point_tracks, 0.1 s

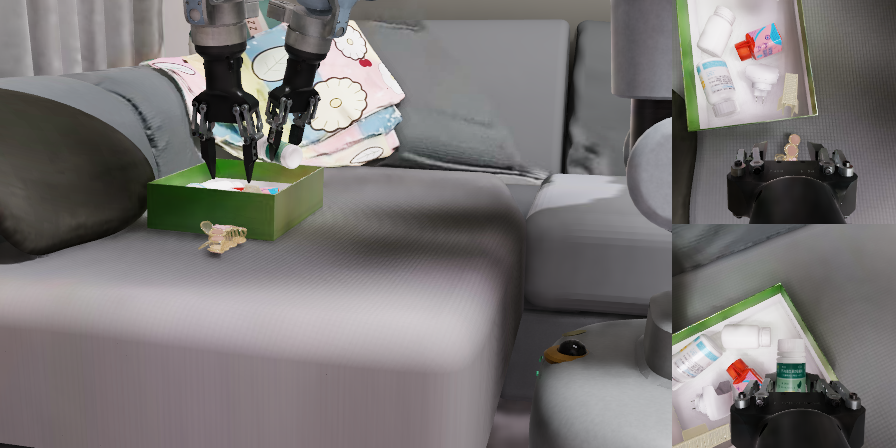R -92 -118 1544, -24 88 41, 69 -15 71, 38. L -150 -71 1309, 3 93 37, 92 11 -36, 56. Camera 297, 0 -98 -20
0: (297.0, 86.5, 1.494)
1: (268.3, 155.3, 1.523)
2: (293.5, 152.1, 1.564)
10: (224.4, 91.7, 1.264)
11: (254.8, 176.9, 1.295)
12: (207.6, 171.9, 1.323)

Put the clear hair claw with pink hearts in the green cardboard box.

0: (291.6, 100.0, 1.508)
1: (272.2, 166.7, 1.551)
2: (281.0, 165.5, 1.565)
10: (216.3, 91.6, 1.246)
11: (251.1, 177.7, 1.276)
12: (197.3, 173.5, 1.304)
